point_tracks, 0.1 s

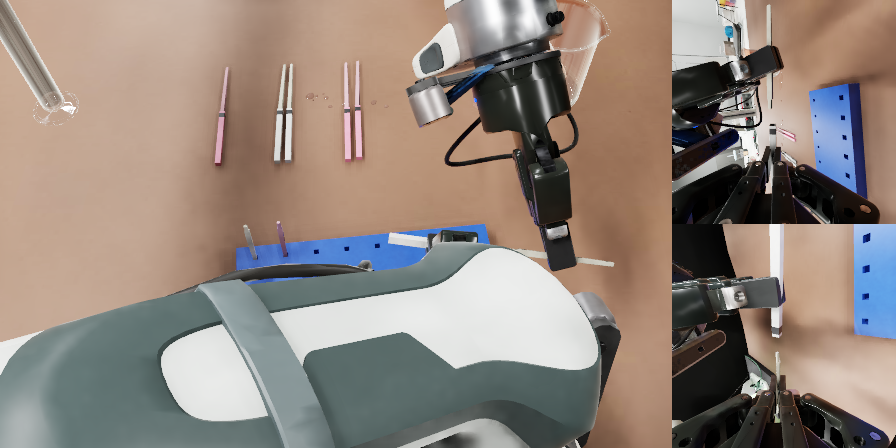R 193 24 607, 26 96 10, 14 -14 98, 4. L 91 23 613, 3 -51 86, -3 86 51, 6. Camera 706, -5 -52 -85
0: (526.7, 116.6, 0.595)
1: (562.1, 254.8, 0.595)
2: (557.2, 249.8, 0.619)
10: (457.1, 339.6, 0.509)
11: (439.0, 263.0, 0.619)
12: (442.3, 237.5, 0.606)

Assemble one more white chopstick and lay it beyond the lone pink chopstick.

0: (520.0, 117.9, 0.595)
1: (557.1, 255.0, 0.597)
2: (553.2, 250.8, 0.617)
10: (460.1, 336.2, 0.508)
11: (441.2, 256.8, 0.616)
12: (443.8, 237.3, 0.606)
